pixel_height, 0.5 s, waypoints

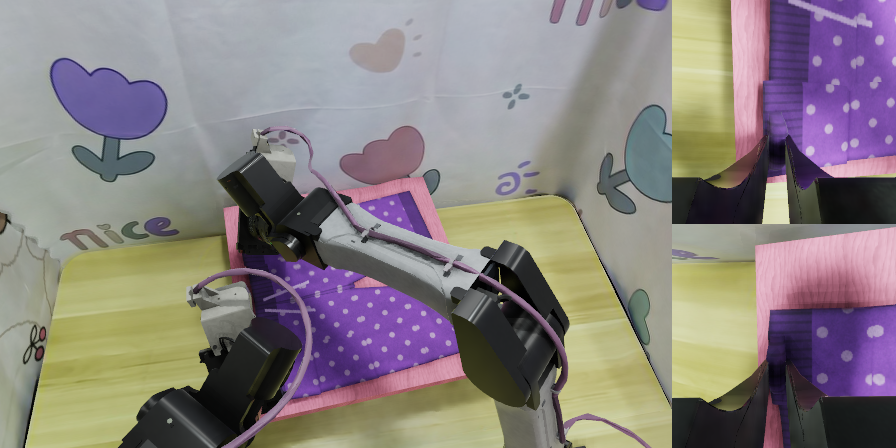R -138 696 431, -41 70 58, 91 36 20, 12. L -99 696 215, -2 75 67, 96 -17 22, 12. Camera 834, 0 84 55, 100 0 0

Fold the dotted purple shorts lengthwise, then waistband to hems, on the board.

R248237139500500500515 L262374139500500500515
